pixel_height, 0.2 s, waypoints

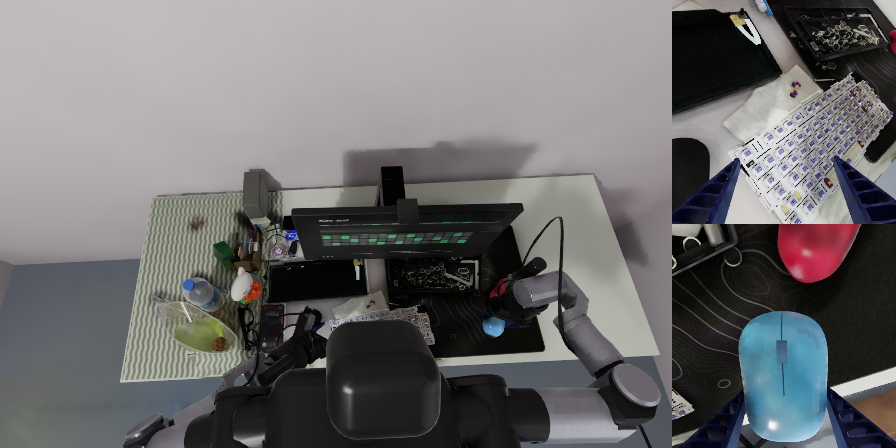R 463 1178 185, -6 100 -5, 94 4 -34, 61. L -35 1164 161, 61 59 54, 79 -41 -45, 76. Camera 1268, -2 92 40, 100 2 0

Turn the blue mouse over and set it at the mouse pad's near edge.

R515326082504472497459 L313336092517493523501
